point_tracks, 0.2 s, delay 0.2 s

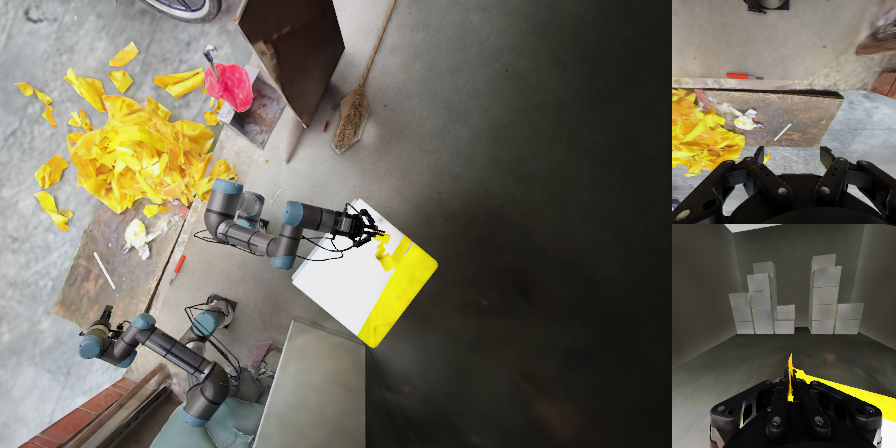R 146 28 1086, 93 20 32, -22 98 1, 5. L -1034 422 1480, -44 -10 89, -33 94 -5, 87. Camera 2109, 0 -4 -100
0: (346.8, 225.2, 1.048)
1: (381.0, 228.9, 1.086)
2: (379.3, 236.3, 1.086)
10: (100.6, 328.3, 1.373)
11: (101.6, 329.4, 1.477)
12: (110.5, 306.6, 1.483)

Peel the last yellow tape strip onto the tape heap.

0: (319.0, 197.2, 1.017)
1: (354.8, 196.4, 1.059)
2: (354.7, 202.7, 1.058)
10: (100.6, 328.3, 1.373)
11: (101.6, 329.5, 1.477)
12: (110.4, 306.5, 1.483)
